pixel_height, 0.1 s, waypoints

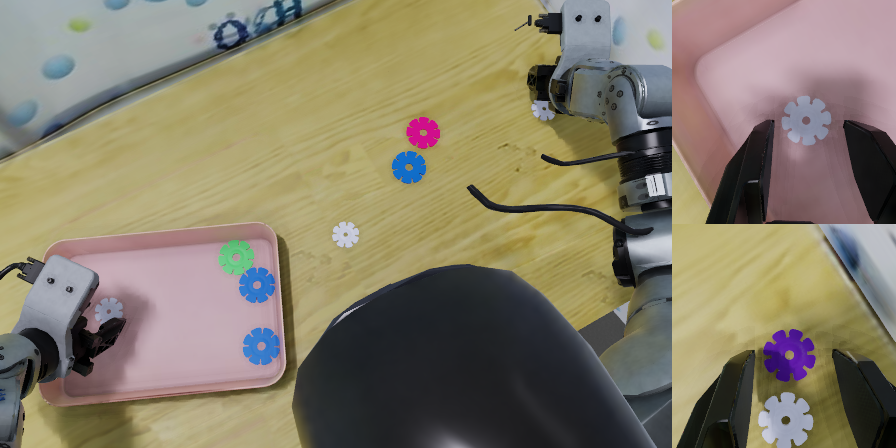R 268 693 386, 4 82 56, 100 0 -7, 41. L -260 692 93, 22 87 45, 91 -1 -42, 41. Camera 713, 0 96 28, 100 0 0

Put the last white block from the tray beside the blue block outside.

R548084011500500501501 L104316015500500500501
